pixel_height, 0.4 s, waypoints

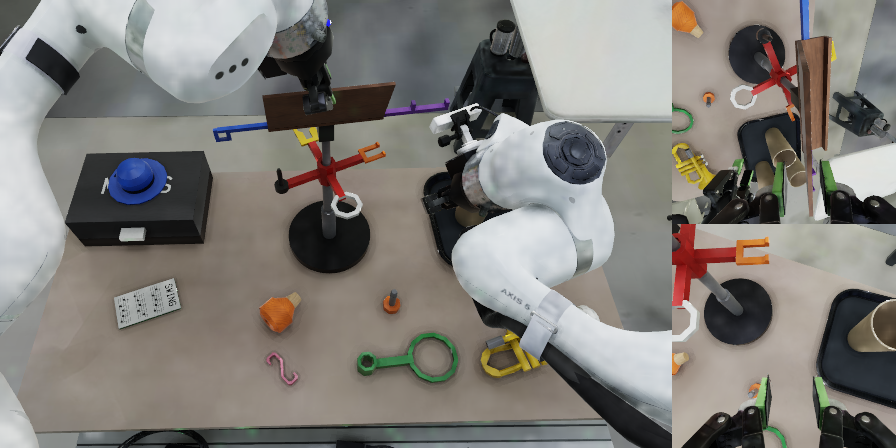R 174 691 491, -20 87 45, 92 0 40, 42. L -20 475 524, 18 90 39, -13 -37 92, 32. Camera 982, -1 84 54, 100 1 0

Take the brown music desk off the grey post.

R443199291500500500501 L331098465498498499499
